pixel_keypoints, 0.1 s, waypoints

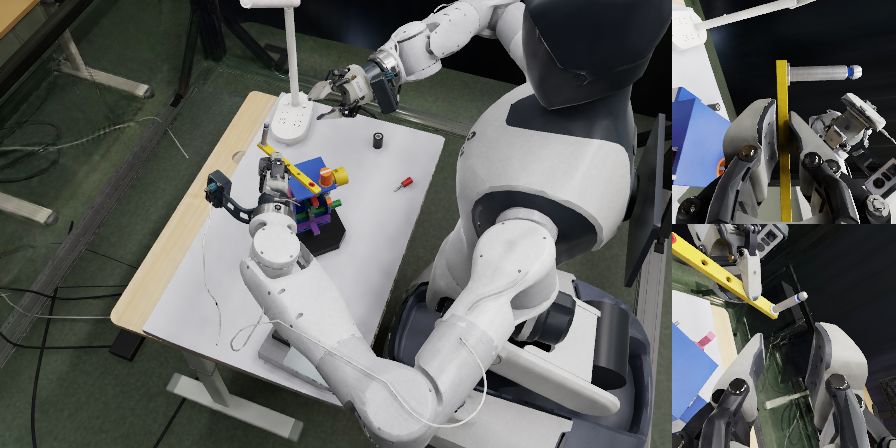R -36 -217 1105, -80 53 -30, -40 -83 -40, 31. L -115 -127 1110, -5 -77 63, 23 -63 -75, 7. Camera 1244, 0 -54 -84

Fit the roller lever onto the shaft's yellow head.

R531245503488305504474264510 L447456502446379503443390497
